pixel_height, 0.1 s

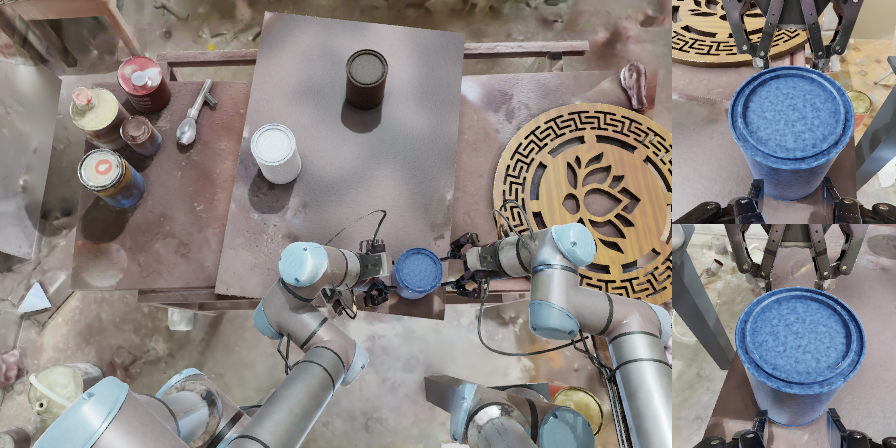R 287 1038 150, -50 86 -3, -7 0 100, 50. L 160 1042 140, 62 78 4, 7 0 -100, 50. Camera 1171, 4 97 24, 100 -4 0

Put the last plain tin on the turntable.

R444272129500500500500 L390276125500500500501
